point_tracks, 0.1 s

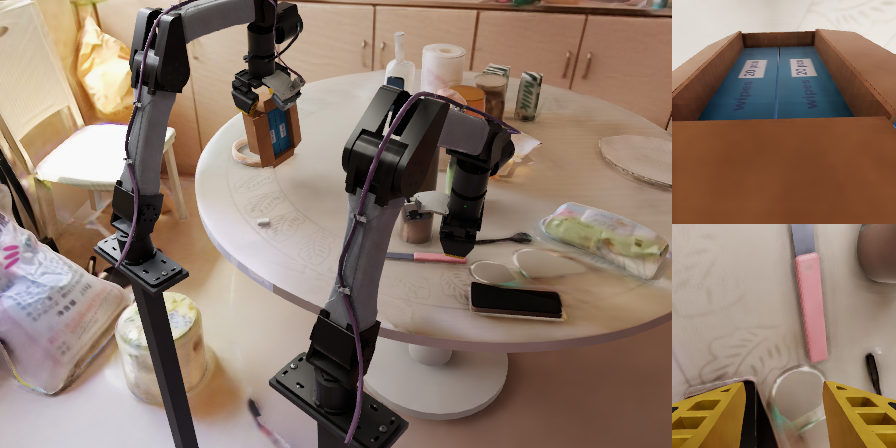R 223 35 1086, -1 71 71, 27 -68 68, 44. L -166 -269 1323, -7 68 73, -64 53 -56, 72. Camera 730, 0 -82 -57
0: (467.3, 194.9, 1.001)
1: (453.7, 255.3, 1.064)
2: (458.4, 231.2, 1.108)
10: (261.5, 57.5, 1.236)
11: (247.8, 113.4, 1.297)
12: (276.6, 96.6, 1.349)

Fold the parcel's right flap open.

0: (465.2, 192.5, 1.021)
1: (451.2, 249.8, 1.089)
2: (454.9, 225.6, 1.130)
10: (274.3, 61.0, 1.241)
11: (255.2, 109.2, 1.316)
12: (280.0, 96.2, 1.356)
